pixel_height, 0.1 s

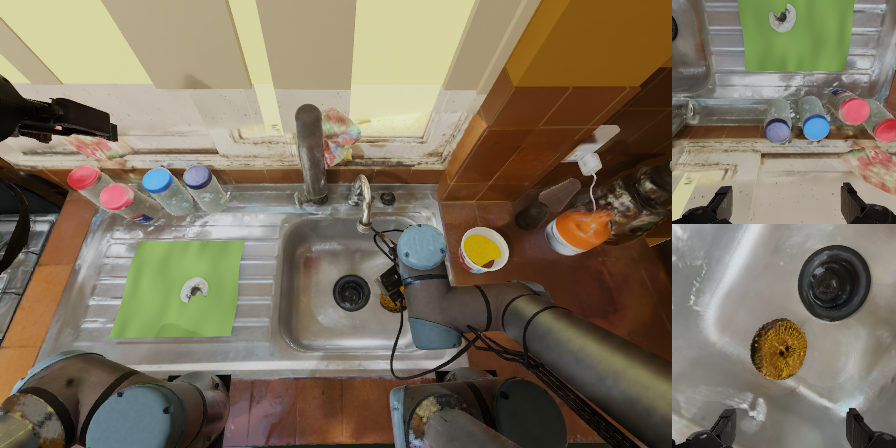R 197 740 212, 18 98 11, -51 0 86, 88. L -357 322 299, 0 87 50, -100 1 -1, 88. Camera 754, 1 90 44, 100 -1 0

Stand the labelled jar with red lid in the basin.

R427258088496500507500 L082134432500500500501
